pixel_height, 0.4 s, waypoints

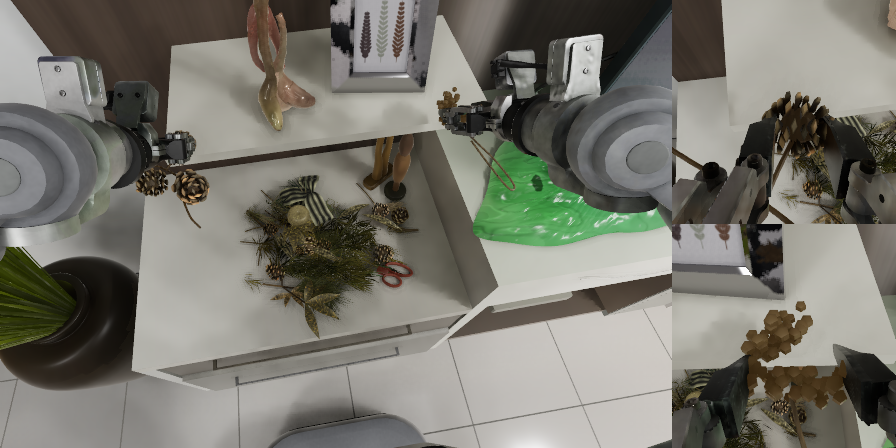R 195 433 446, -22 61 76, 96 1 27, 57. L -237 439 383, 2 71 71, 100 -1 -1, 27. Camera 902, 0 88 48, 100 0 0

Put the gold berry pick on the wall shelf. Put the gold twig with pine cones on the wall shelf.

R466067467503502499459 L188092466500499501473
